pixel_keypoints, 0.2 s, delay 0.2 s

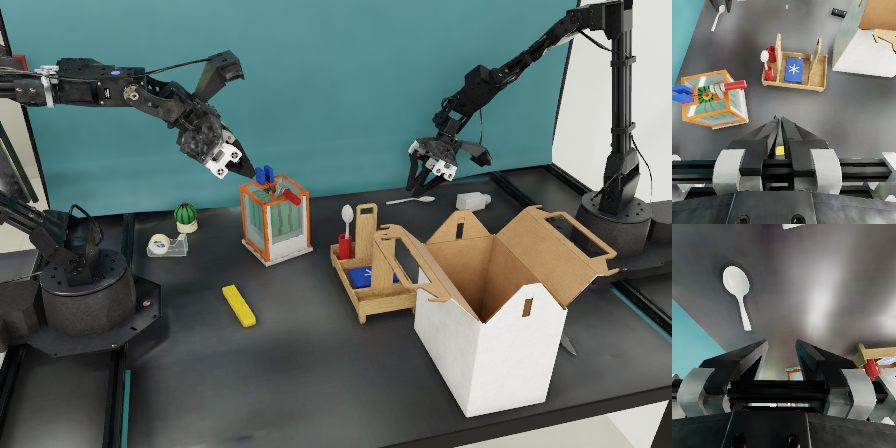R 174 -75 1294, -44 85 27, 24 41 -88, 32. L -134 -83 903, 65 48 59, 39 46 -80, 0. Camera 627, 0 -87 -49

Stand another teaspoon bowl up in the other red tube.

R611373509581434520588451517 L352353500416424500412416500
